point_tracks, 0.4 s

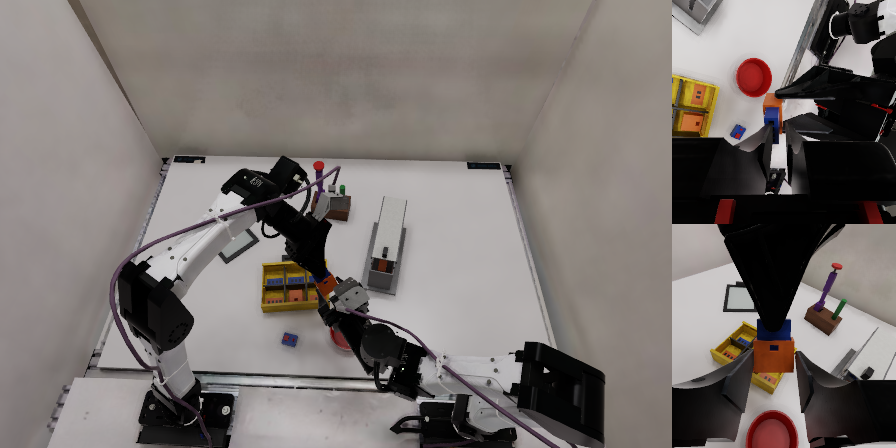R -15 132 815, -52 -73 45, 85 -51 16, 41. L -31 93 817, 70 56 44, 34 28 -90, 14. Camera 968, -1 -56 -83
0: (360.5, 336.1, 0.761)
1: (316.6, 294.9, 0.810)
2: (341.2, 279.3, 0.820)
10: (277.3, 236.7, 0.764)
11: (323.5, 271.4, 0.802)
12: (318.6, 265.2, 0.832)

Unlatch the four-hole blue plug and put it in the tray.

0: (364.0, 340.9, 0.776)
1: (329.4, 296.9, 0.838)
2: (337.1, 291.6, 0.840)
10: (273.4, 229.6, 0.757)
11: (320.0, 262.3, 0.802)
12: (317.2, 258.6, 0.820)
